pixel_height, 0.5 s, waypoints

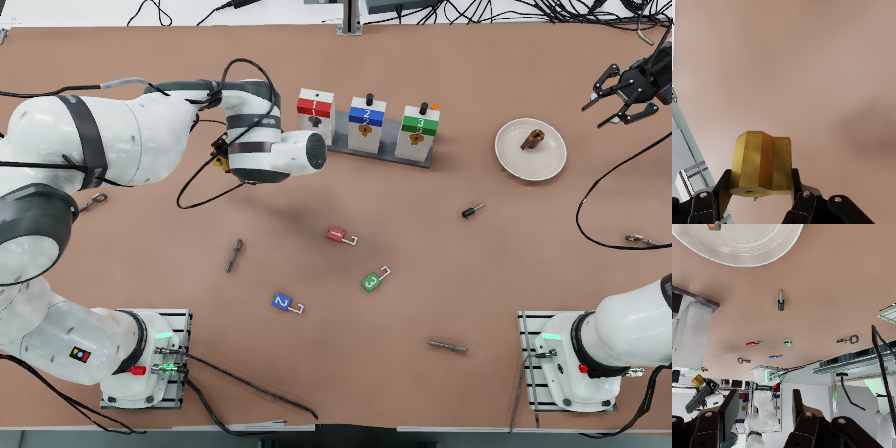R 565 782 515, -75 50 -43, 50 0 -87, 48. L -298 888 464, -71 64 29, 46 73 -50, 52. Camera 1043, -2 95 32, 100 2 0

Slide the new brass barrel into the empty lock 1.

R594116262500500500501 L296158131559542533460
